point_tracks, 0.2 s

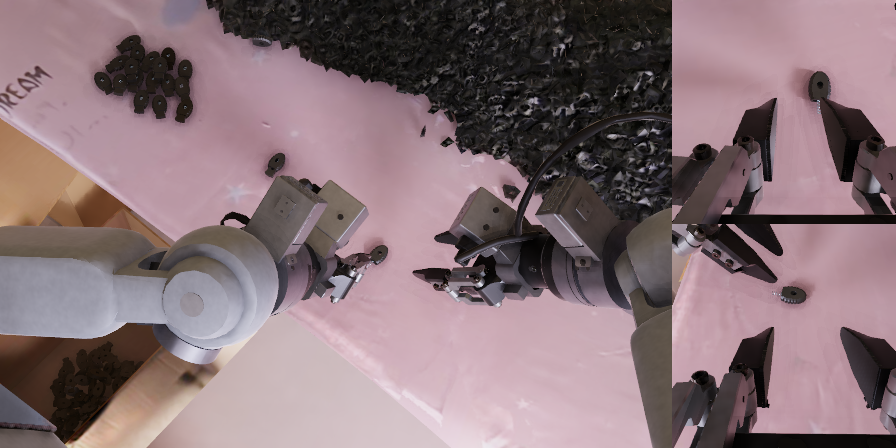R 99 34 1025, -60 0 80, 52 -76 39, 46. L 19 28 1047, 40 -7 91, 77 56 -29, 30. Camera 973, 0 -46 -89
0: (519.2, 260.2, 0.930)
1: (416.4, 281.8, 1.013)
2: (446.8, 232.5, 1.038)
10: (304.9, 263.0, 0.937)
11: (372.3, 264.5, 1.040)
12: (335.5, 237.5, 1.054)

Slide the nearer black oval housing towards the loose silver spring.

0: (531.6, 270.0, 0.928)
1: (427.4, 290.2, 1.010)
2: (457.8, 240.7, 1.036)
10: (312.5, 261.3, 0.939)
11: (378.8, 264.4, 1.042)
12: (342.1, 236.4, 1.057)
